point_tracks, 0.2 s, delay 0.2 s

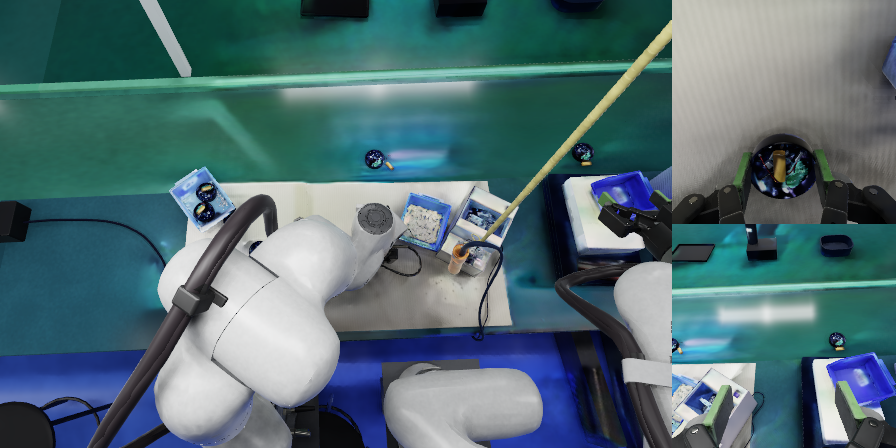R 539 -53 785, -3 -60 80, 100 -4 1, 91. L 84 101 1127, 2 33 95, 100 4 -4, 56. Camera 1114, -2 -33 -95
0: (669.7, 235.8, 0.689)
1: (597.4, 196.4, 0.784)
2: (656.7, 194.1, 0.785)
10: (370.0, 249.7, 1.014)
11: (382.0, 262.5, 1.125)
12: (353.2, 261.1, 1.129)

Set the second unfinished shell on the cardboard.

10: (371.1, 248.6, 1.017)
11: (375.4, 261.1, 1.130)
12: (361.8, 260.5, 1.131)
